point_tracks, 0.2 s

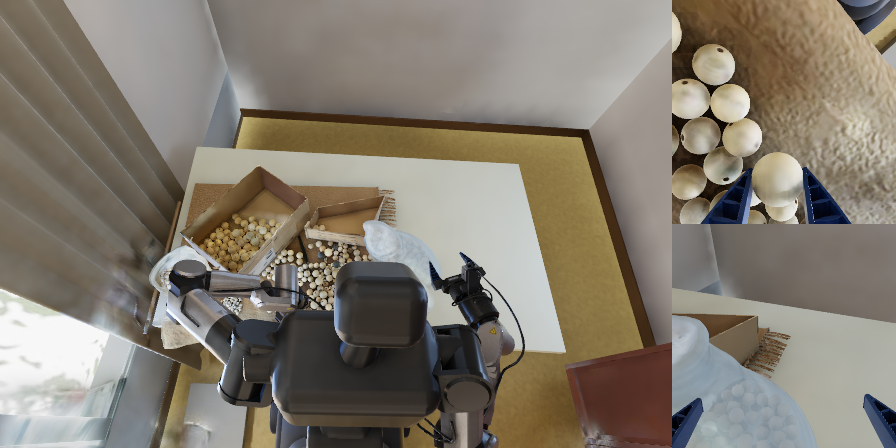R 349 115 1157, -27 -69 67, 96 -26 12, 101. L -147 314 1274, 1 49 87, -71 62 -34, 29. Camera 1315, 1 -46 -89
0: (466.0, 291.2, 1.077)
1: (428.9, 265.6, 1.150)
2: (464.2, 255.1, 1.165)
10: (289.7, 304.0, 1.169)
11: (288.5, 319.2, 1.266)
12: (299.1, 309.4, 1.282)

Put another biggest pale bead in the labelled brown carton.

10: (289.4, 302.7, 1.161)
11: (288.9, 317.2, 1.260)
12: (298.1, 308.6, 1.274)
